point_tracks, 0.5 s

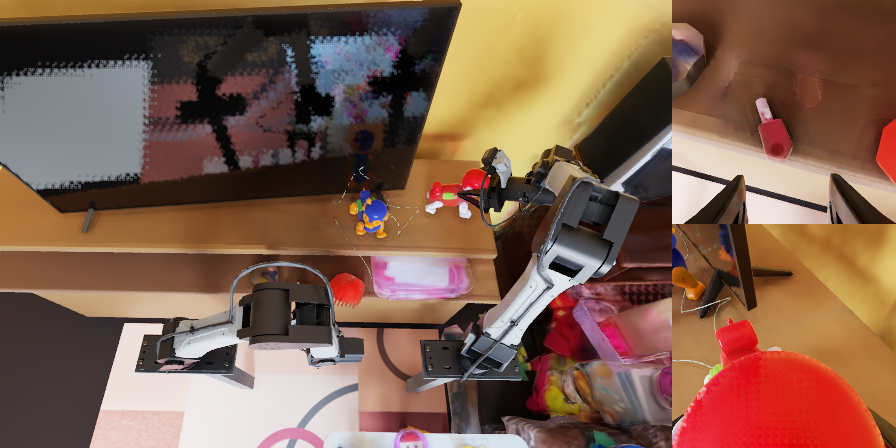R 325 -96 915, -76 -15 63, 50 -76 42, 65. L -73 212 995, -19 -44 88, 97 -22 11, 42. Camera 1015, 1 -47 -88
0: (520.4, 189.5, 0.840)
1: (461.8, 197.4, 0.898)
2: (474.0, 172.7, 0.933)
10: (315.2, 335.1, 0.890)
11: (320.1, 300.7, 0.998)
12: (297.2, 306.3, 0.991)

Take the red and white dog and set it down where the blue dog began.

0: (519.8, 190.5, 0.842)
1: (458.7, 203.1, 0.889)
2: (475.2, 169.0, 0.941)
10: (311.2, 334.5, 0.893)
11: (315.5, 298.9, 0.999)
12: (292.7, 304.3, 0.991)
